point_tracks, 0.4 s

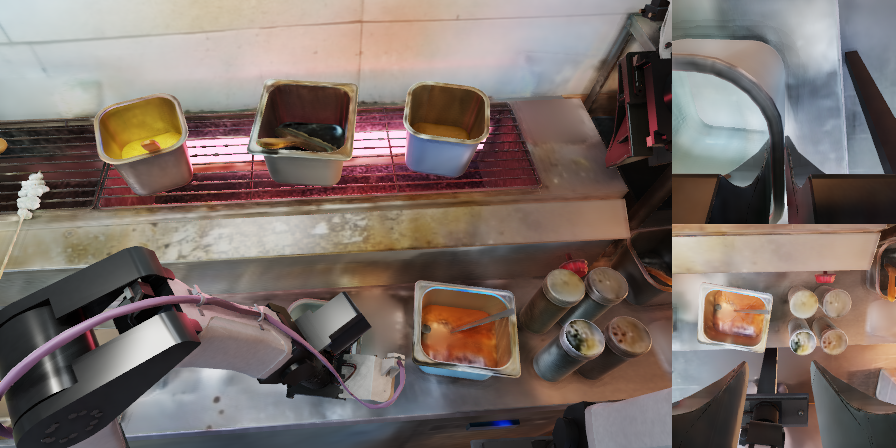R 331 -79 517, -1 6 100, 100 -5 1, 46. L -36 251 758, 27 47 84, -14 88 -45, 7. Camera 850, 0 -56 -83
0: (726.0, 123.1, 0.397)
1: (604.9, 154.5, 0.516)
2: (663.9, 151.7, 0.517)
10: (287.3, 361.8, 0.657)
11: (312.6, 387.0, 0.752)
12: (315.3, 369.8, 0.764)

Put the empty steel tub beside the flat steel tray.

0: (726.1, 123.1, 0.397)
1: (604.8, 154.5, 0.516)
2: (664.1, 151.7, 0.517)
10: (293.3, 354.2, 0.648)
11: (322.2, 375.3, 0.745)
12: (324.0, 362.5, 0.753)
